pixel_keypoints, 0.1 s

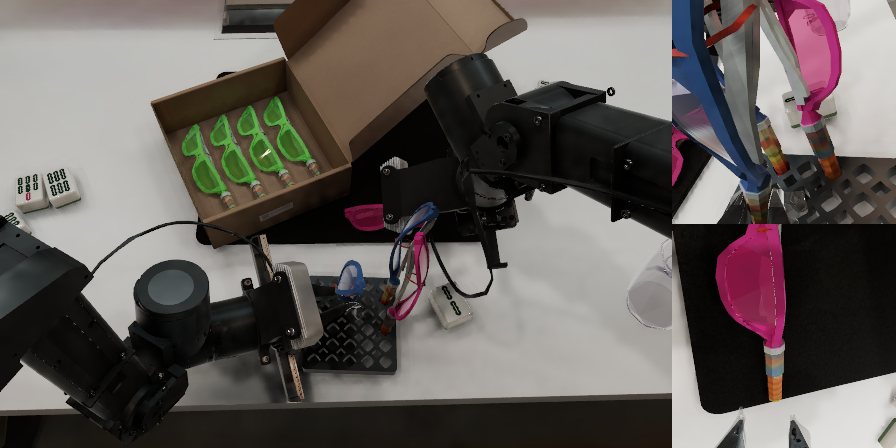R 157 -32 650, 10 13 99, -11 -98 14, 22. L 7 82 611, 92 -18 35, 26 94 -20, 10. Camera 603, 0 -51 -86

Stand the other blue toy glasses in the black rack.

R654427500639483501633436500 L397654499508628503503601500
